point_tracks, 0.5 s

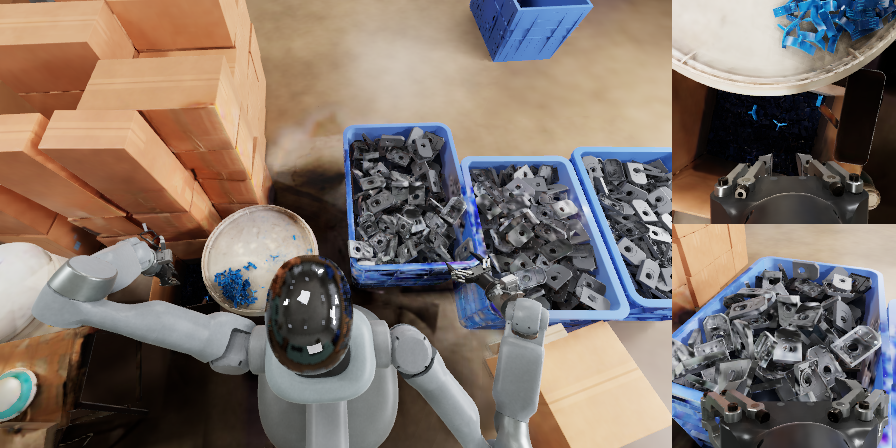R 424 116 1074, -29 -45 84, 93 -33 15, 97. L -608 217 1189, 0 42 91, 33 85 -40, 26. Camera 1570, 0 -42 -91
0: (481.8, 277.8, 0.973)
1: (443.2, 263.1, 1.066)
2: (472.5, 251.5, 1.083)
10: (162.2, 271.6, 1.081)
11: (178.9, 286.0, 1.180)
12: (177.4, 274.9, 1.199)

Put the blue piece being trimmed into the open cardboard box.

10: (171.5, 258.7, 1.081)
11: (186.2, 273.5, 1.182)
12: (185.5, 261.9, 1.200)
